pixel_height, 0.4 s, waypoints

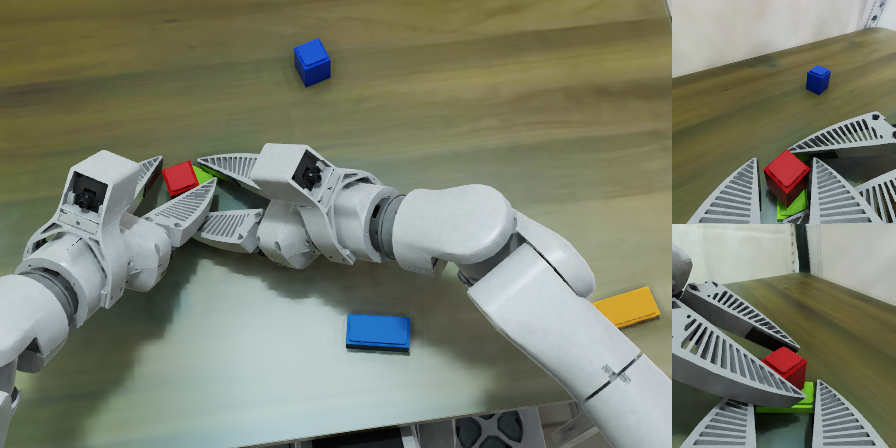R -145 864 377, -80 50 34, 39 0 92, 60. L -160 842 383, 29 64 71, 92 1 -39, 52. Camera 882, 0 93 37, 100 0 0

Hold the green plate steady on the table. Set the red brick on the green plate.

R198195018499500500498 L182183039498501500510
